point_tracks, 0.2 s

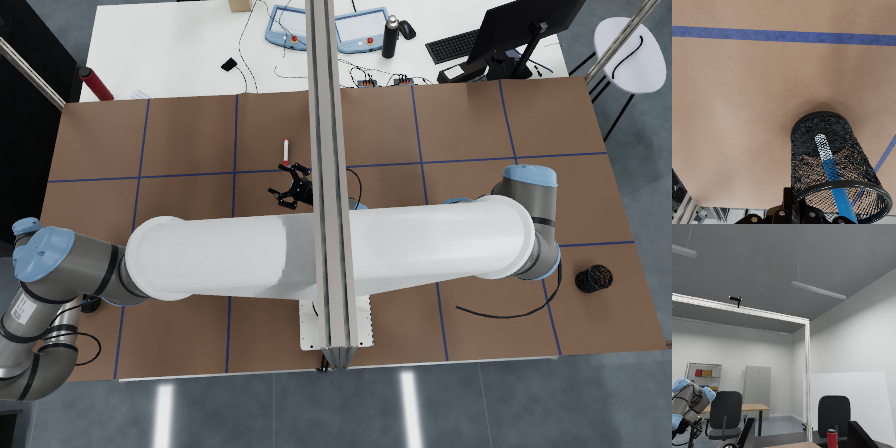R -201 -150 1372, -91 -39 -14, 32 -89 33, 87. L -967 263 1520, 4 83 56, 100 -5 1, 9. Camera 1615, -1 -35 -94
0: (307.7, 192.2, 1.389)
1: (267.0, 191.8, 1.354)
2: (279.4, 163.4, 1.390)
10: (50.3, 272.0, 1.453)
11: (68.2, 297.7, 1.520)
12: (60.1, 298.1, 1.520)

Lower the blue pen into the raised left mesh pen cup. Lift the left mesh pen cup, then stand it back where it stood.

0: (307.7, 192.2, 1.389)
1: (267.0, 191.8, 1.355)
2: (279.4, 163.4, 1.390)
10: (51.8, 273.3, 1.463)
11: (72.7, 298.8, 1.529)
12: (58.2, 299.6, 1.529)
